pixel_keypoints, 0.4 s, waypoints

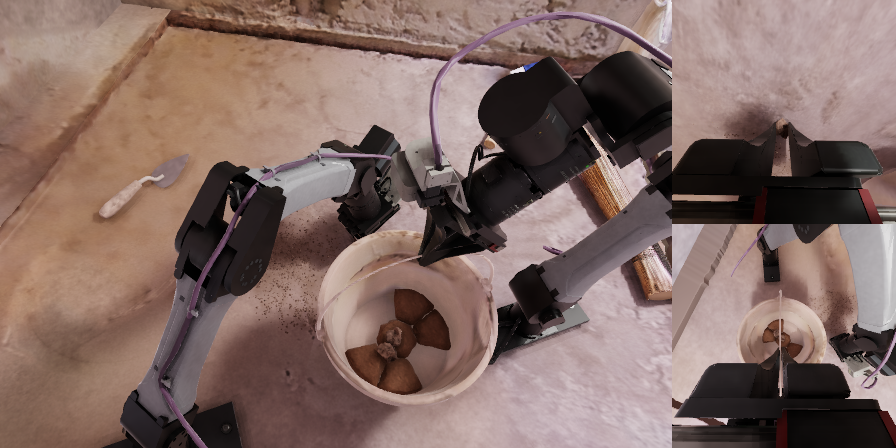R 103 37 530, -72 54 44, -26 -79 55, 2. L 52 26 916, 28 39 88, 59 65 -48, 18. Camera 771, 0 -59 -81

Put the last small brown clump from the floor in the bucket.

R681460500591559503586539498 L509481496529523501522513492
